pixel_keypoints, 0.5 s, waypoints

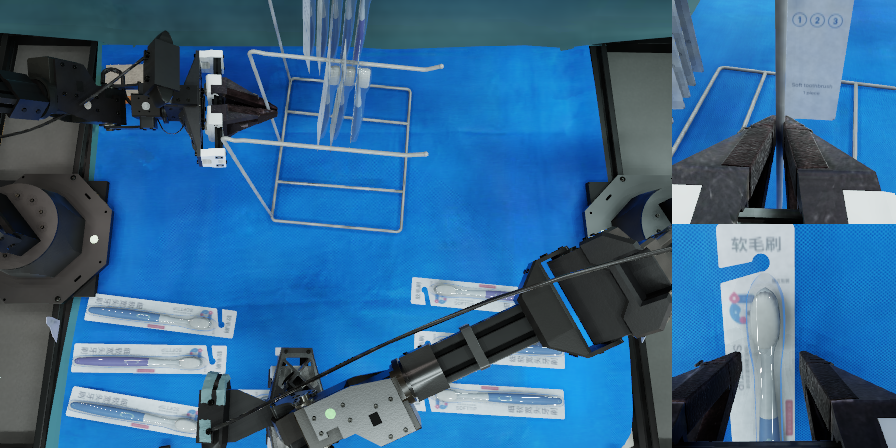R -74 253 707, -26 24 93, 1 -97 25, 32. L -92 -157 688, 98 -3 20, 7 97 -21, 2. Camera 768, 1 -24 -97

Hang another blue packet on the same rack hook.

R464782505449793507449740504 L344329500434340501434322499
